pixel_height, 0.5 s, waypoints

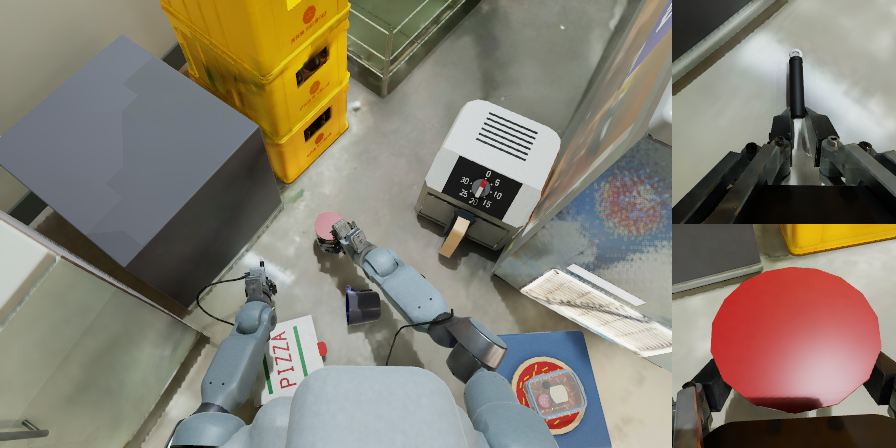R -34 1379 530, -49 64 59, 77 1 63, 88. L -243 1426 387, -10 80 59, 99 1 15, 13. Camera 1449, -1 93 37, 100 1 0

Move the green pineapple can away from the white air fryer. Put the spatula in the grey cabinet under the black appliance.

R329230069501501499514 L264278014500502499487
